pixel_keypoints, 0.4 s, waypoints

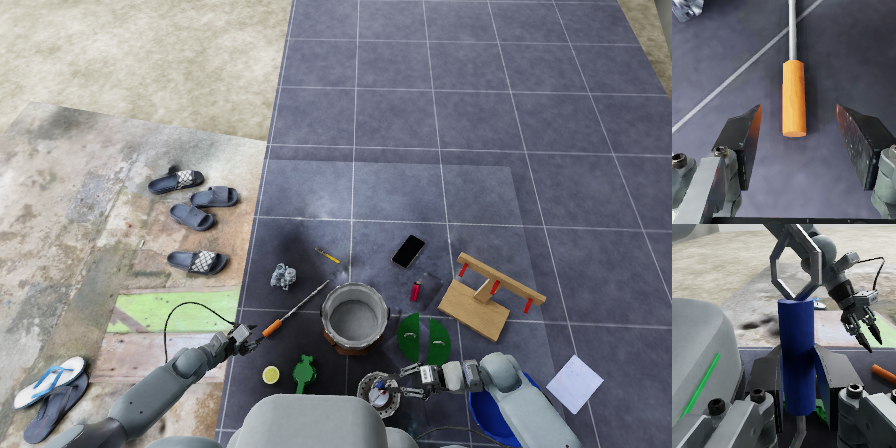R 118 416 989, -97 16 16, -6 -87 49, 20. L -268 378 1330, 50 -8 87, 67 66 -33, 48. Camera 1434, -1 -49 -87

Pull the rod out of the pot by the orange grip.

R575724559533745555531734545 L399679500431674499417648501
